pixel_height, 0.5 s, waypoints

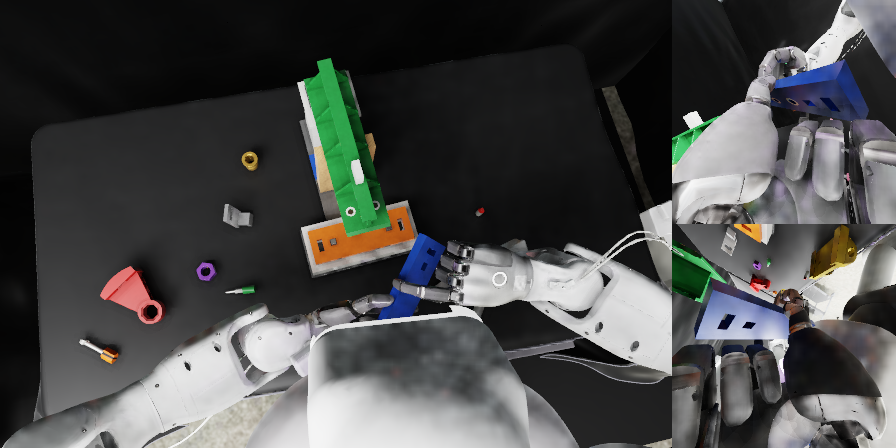R 122 858 110, -78 61 14, 60 79 -14, 59, tips -51 -63 199, -49 -137 199, -22 -78 94, -2 -80 88, 17 -86 79. L 96 863 71, 80 -60 4, 60 79 -13, 60, tips -58 63 192, -59 137 194, -27 82 91, -7 83 86, 12 89 76. Camera 1101, 0 97 23, 100 0 0

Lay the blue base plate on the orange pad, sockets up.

R415284243500500500518t497508500i498494500 L398310237500500500491t500499500i500500500
